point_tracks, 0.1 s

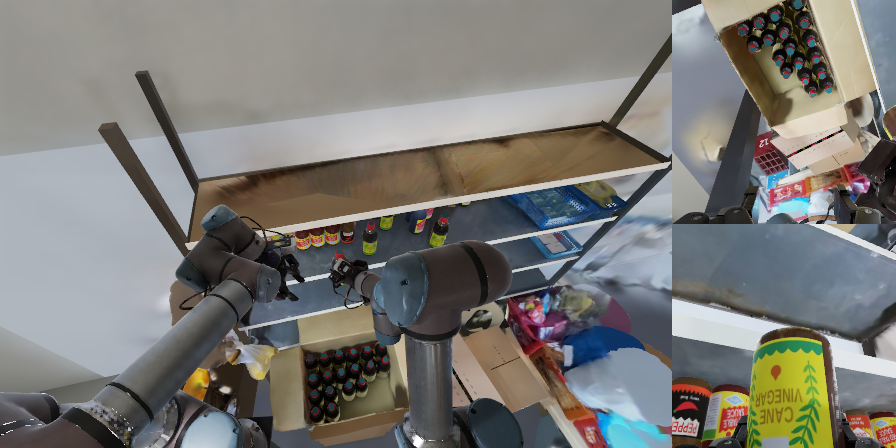R 11 161 1068, -45 -12 88, -83 42 -37, 60. L -111 188 841, 57 66 49, 25 -71 66, 56. Camera 992, -2 -68 -73
0: (355.8, 277.2, 0.962)
1: (347.8, 262.8, 1.082)
2: (329.9, 273.1, 1.053)
10: (269.4, 264.4, 0.782)
11: (302.0, 277.9, 0.867)
12: (293.0, 300.6, 0.816)

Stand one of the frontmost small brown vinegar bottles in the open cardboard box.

0: (357.7, 302.1, 0.895)
1: (338.0, 289.6, 1.000)
2: (330.0, 297.6, 0.980)
10: (287.7, 259.5, 0.810)
11: (319.6, 275.3, 0.884)
12: (308.8, 296.6, 0.836)
